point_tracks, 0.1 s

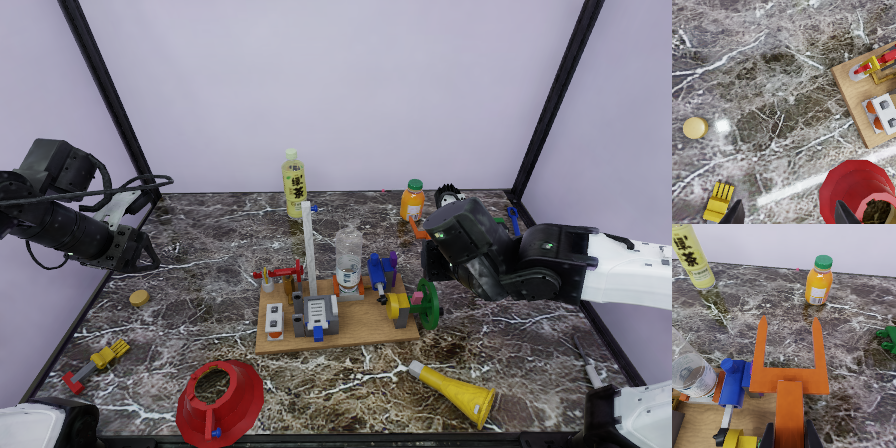R 178 41 611, -9 -14 99, 99 -8 8, 16. L -333 63 592, 23 39 89, 95 11 -29, 53. Camera 653, -1 -76 -65
0: (468.7, 264.4, 0.493)
1: (426.9, 247.9, 0.610)
2: (446.6, 246.1, 0.613)
10: (78.1, 235.6, 0.484)
11: (158.2, 263.8, 0.581)
12: (124.5, 257.6, 0.602)

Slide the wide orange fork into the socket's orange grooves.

0: (455.8, 271.2, 0.488)
1: (422.2, 253.8, 0.607)
2: (433.3, 252.8, 0.608)
10: (78.2, 235.5, 0.484)
11: (158.4, 263.7, 0.581)
12: (124.6, 257.4, 0.602)
